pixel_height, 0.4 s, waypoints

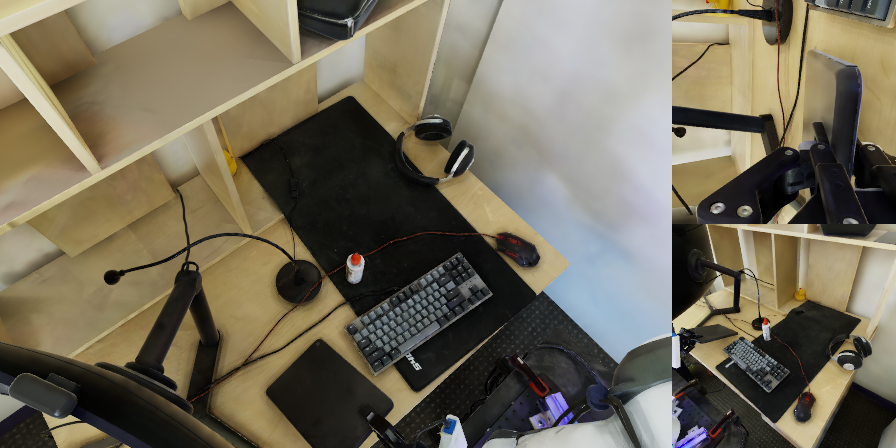R 71 1000 81, -62 41 67, 31 91 -28, 15. Camera 1101, 1 89 46, 100 -1 0

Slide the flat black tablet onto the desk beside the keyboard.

R367413104501500501490
